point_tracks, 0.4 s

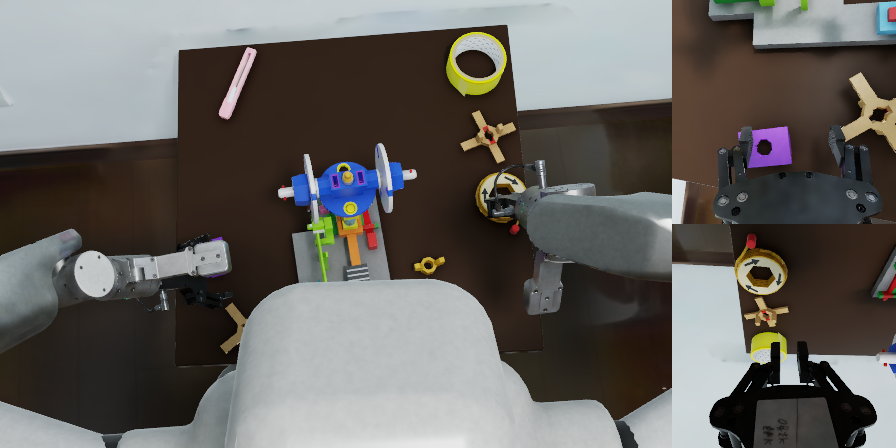R 239 -32 1155, -6 -10 99, -99 15 -4, 15. L -176 70 1246, 59 0 81, 20 97 -14, 68. Camera 1291, 0 -28 -96
0: (534.0, 208.3, 1.035)
1: (521.0, 199.2, 1.155)
2: (496.4, 202.9, 1.154)
10: (156.5, 275.0, 1.149)
11: (223.1, 299.8, 1.240)
12: (212.6, 241.9, 1.252)

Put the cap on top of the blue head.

0: (534.1, 208.5, 1.036)
1: (520.9, 199.4, 1.155)
2: (496.6, 203.1, 1.154)
10: (149.1, 260.2, 1.155)
11: (212.7, 290.2, 1.247)
12: (200.2, 233.1, 1.266)
